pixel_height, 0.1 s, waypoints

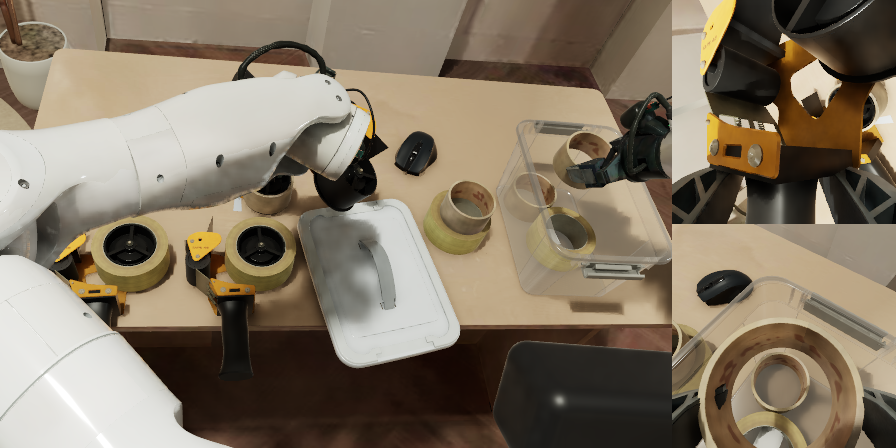R 531 664 649, -29 78 55, 80 -12 59, 83. L 47 602 599, -1 71 71, -37 65 -66, 45. Camera 853, 14 81 57, 99 -17 0

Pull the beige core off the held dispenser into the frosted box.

R566168143501497502459 L295119250500500500455
